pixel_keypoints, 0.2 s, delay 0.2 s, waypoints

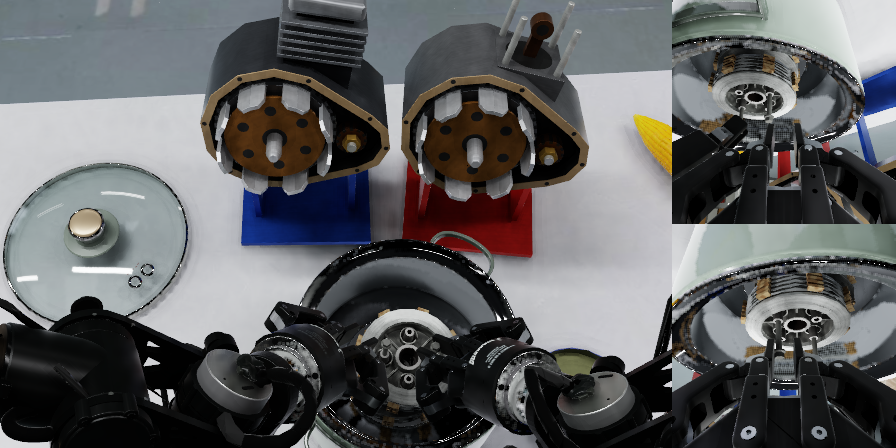R 103 132 803, -37 -6 93, -79 54 -29, 20. L 22 116 774, 40 -5 91, -75 -59 30, 21. Camera 902, 0 -46 -89

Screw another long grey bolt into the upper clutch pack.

R683705508614662502591710495 L512730532529664531566697533
